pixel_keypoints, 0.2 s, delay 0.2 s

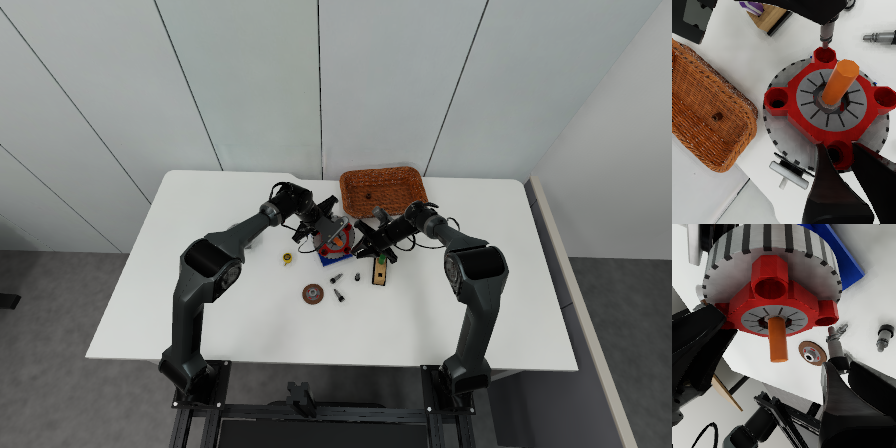R 64 80 999, -69 44 58, 68 66 32, 16. L -38 10 1013, 26 31 92, -68 73 -5, 24. Camera 1014, 2 -52 -85

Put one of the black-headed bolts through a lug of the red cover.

R553515503519538503523545498 L474485500485509501489502499
